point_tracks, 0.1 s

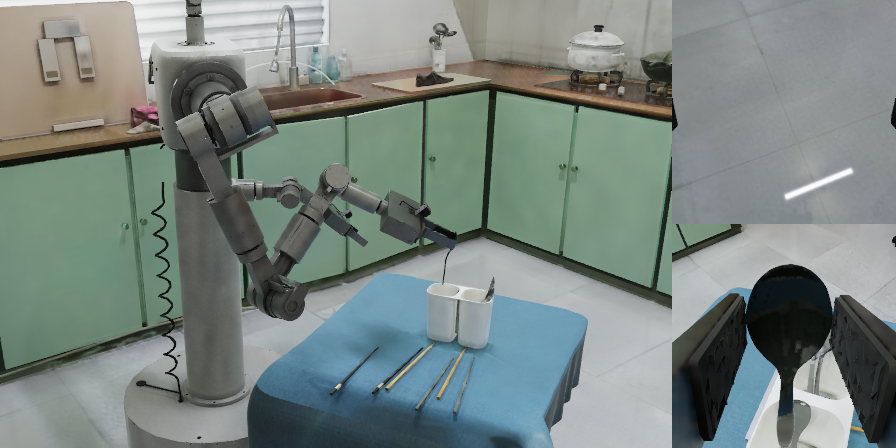R 272 37 1864, 90 42 10, -9 40 -91, 35. L 76 43 2649, 71 54 45, 29 36 -89, 94. Base. Camera 930, 0 -94 -34
0: (404.7, 218.4, 1.852)
1: (449.0, 234.6, 1.889)
2: (450.1, 244.2, 1.839)
10: (333.2, 217.5, 2.595)
11: (363.8, 243.0, 2.599)
12: (353.1, 230.4, 2.700)
base: (0.000, 0.000, 0.000)

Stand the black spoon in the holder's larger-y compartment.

0: (404.1, 221.8, 1.857)
1: (448.6, 241.0, 1.879)
2: (449.0, 244.6, 1.860)
10: (333.2, 217.6, 2.594)
11: (363.8, 243.1, 2.599)
12: (353.1, 230.5, 2.699)
